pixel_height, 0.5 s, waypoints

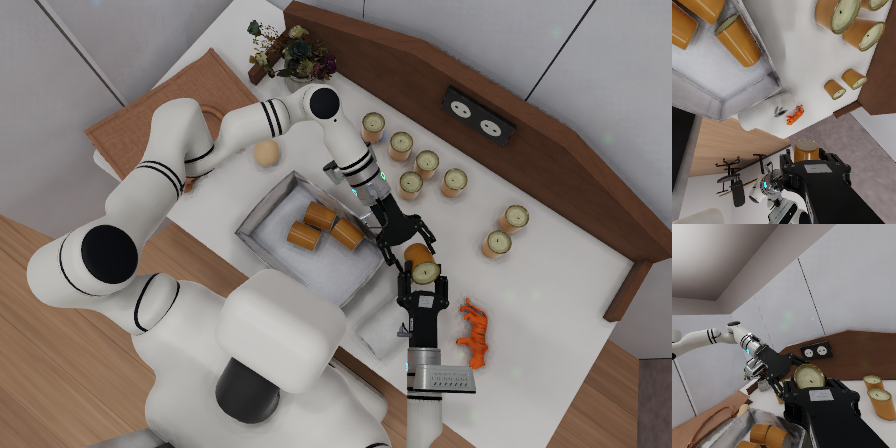R 147 890 167, 5 3 100, 95 30 -6, 51. L 134 903 196, 51 57 -65, 86 -28 43, 60. Camera 1118, -1 96 27, 100 1 0

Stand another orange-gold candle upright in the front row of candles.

R423275228501499500486 L405240233502501499501
